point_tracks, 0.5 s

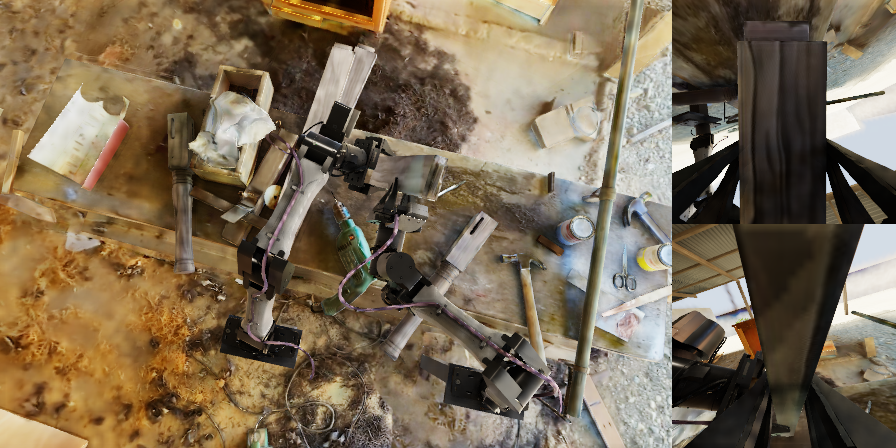R 137 -79 822, 23 -97 9, 95 25 21, 27. L 117 -122 921, 78 17 60, 29 -95 -11, 76. Camera 1138, 0 -23 -97
0: (389.1, 241.8, 0.811)
1: (391.4, 183.1, 0.817)
2: (411.8, 189.1, 0.827)
10: (346.7, 157.9, 0.849)
11: (391.9, 152.0, 0.916)
12: (379.5, 191.4, 0.926)

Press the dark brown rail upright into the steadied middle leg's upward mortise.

0: (389.9, 241.1, 0.800)
1: (398.3, 183.3, 0.809)
2: (407.1, 185.9, 0.813)
10: (344.0, 157.1, 0.848)
11: (390.7, 148.6, 0.914)
12: (376.4, 193.7, 0.926)
